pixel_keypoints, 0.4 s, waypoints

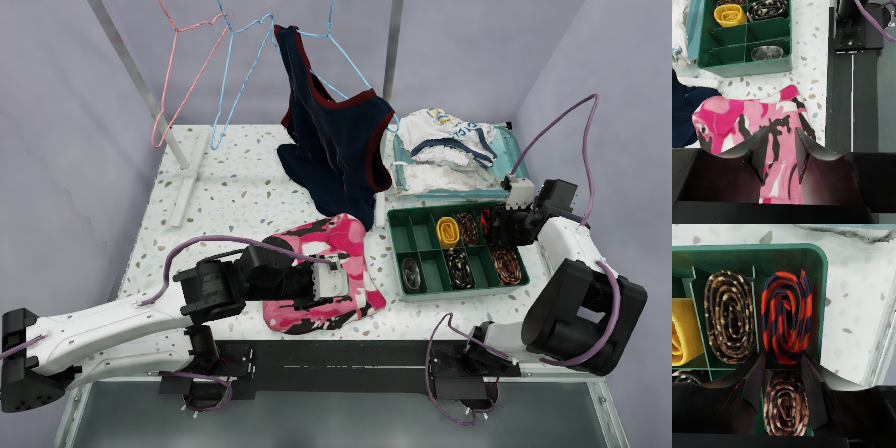R 411 31 872, -7 -6 100, 99 -8 7, 42. L -3 125 675, 85 10 52, 9 94 -32, 30. Camera 854, 0 -48 -87

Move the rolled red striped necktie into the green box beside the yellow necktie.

R689525500656517502665516498 L442594500500611501497577498
